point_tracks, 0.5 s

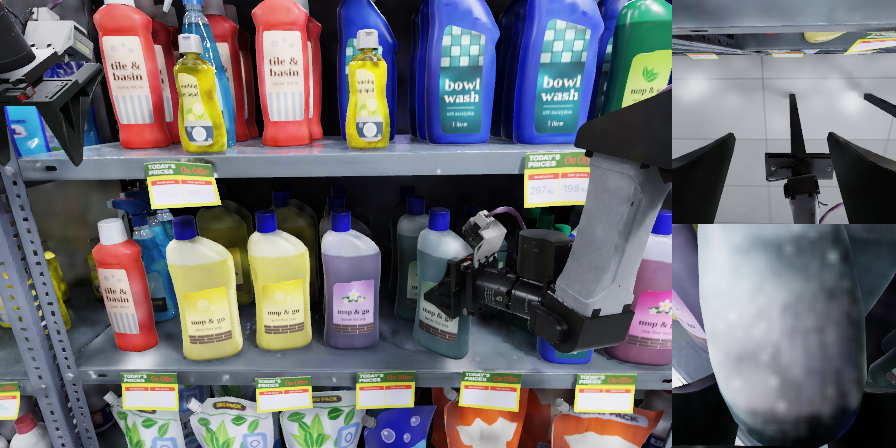R 191 119 650, -58 -14 80, 81 -21 55, 58. L -354 -87 424, 2 67 74, 100 1 -4, 87. Camera 76, -2 -94 -33
0: (503.3, 311.4, 0.554)
1: (426.1, 296.0, 0.628)
2: (453.7, 282.8, 0.671)
10: (-42.1, 47.1, 0.335)
11: (83.3, 151.5, 0.422)
12: (-3.1, 151.2, 0.426)

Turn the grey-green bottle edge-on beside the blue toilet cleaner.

0: (509.9, 306.2, 0.532)
1: (458.8, 275.1, 0.643)
2: (478.0, 273.4, 0.649)
10: (-42.0, 47.1, 0.335)
11: (83.3, 151.5, 0.422)
12: (-3.0, 151.2, 0.426)
